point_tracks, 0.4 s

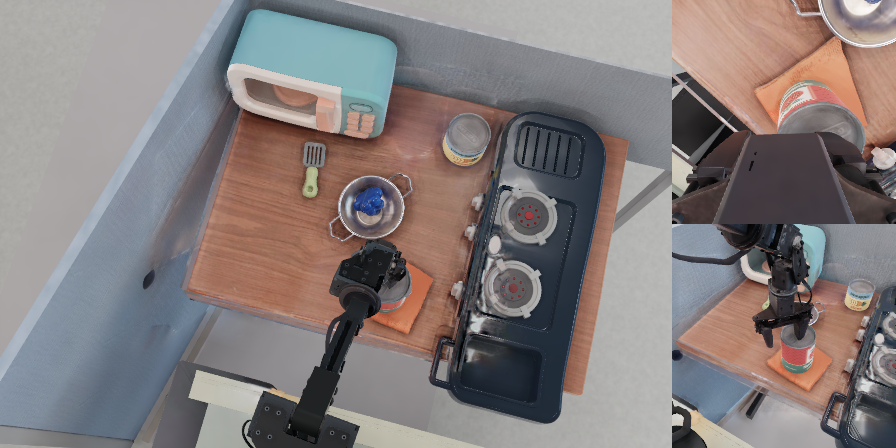R 48 89 1204, -1 28 96, 85 -50 15, 50. Camera 1281, 0 -26 -96
0: (375.9, 268.3, 1.089)
1: (349.9, 302.1, 1.198)
2: (392.8, 275.8, 1.209)

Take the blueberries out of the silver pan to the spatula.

0: (378.6, 261.1, 1.074)
1: (347.5, 292.5, 1.185)
2: (394.5, 263.3, 1.197)
